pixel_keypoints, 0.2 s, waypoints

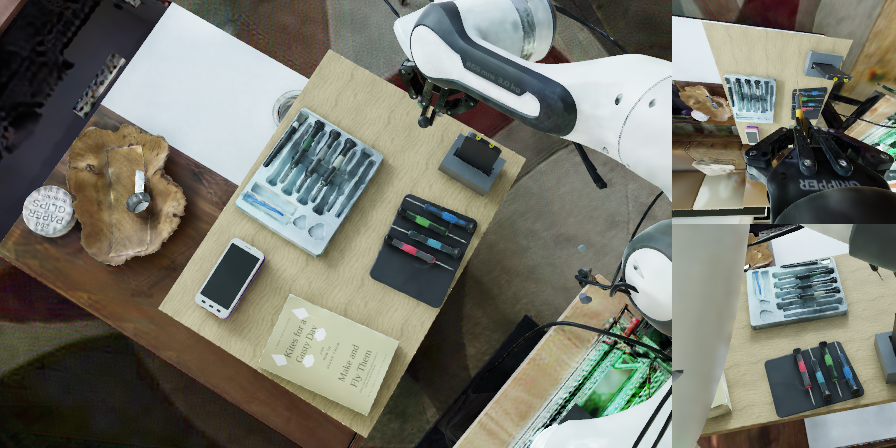R 148 -174 1236, -12 52 85, 89 44 -14, 11. Camera 1643, 0 -24 -97

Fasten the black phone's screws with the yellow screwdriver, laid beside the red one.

R641237498610324488622332489
